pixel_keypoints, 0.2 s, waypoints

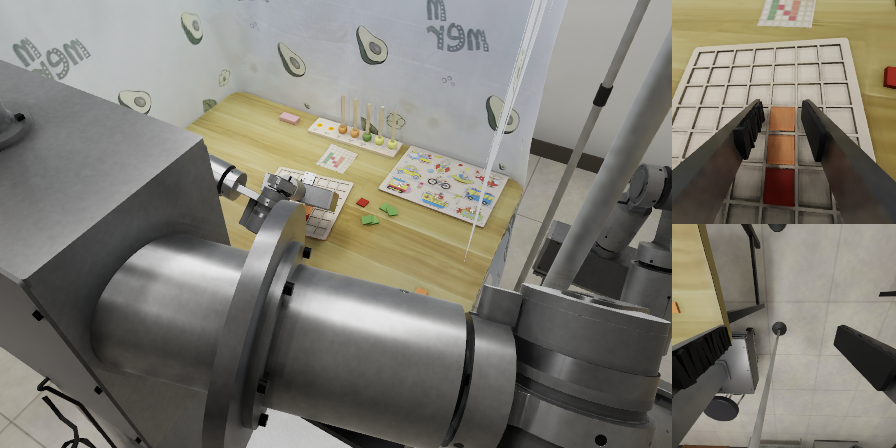R 411 146 865, 1 66 75, 87 37 -34, 96. L -63 -67 1258, 15 4 99, 95 27 -15, 35. Camera 890, -1 -69 -72

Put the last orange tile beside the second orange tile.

L466449494487461494464452495
